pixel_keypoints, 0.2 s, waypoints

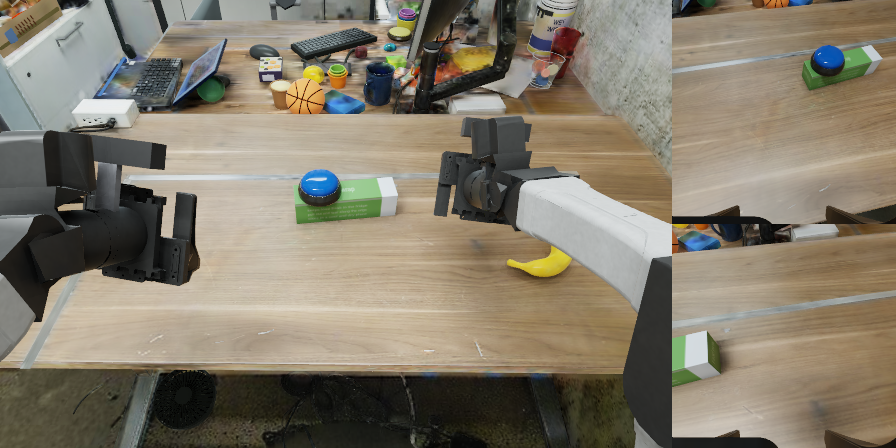R 223 -21 733, 9 -13 99, 99 13 -8, 73. L -216 46 540, 16 -9 98, 98 14 -15, 74. Camera 649, 0 -69 -73

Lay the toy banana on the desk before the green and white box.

R672489480629475489689495474 L265584500364562500300546499
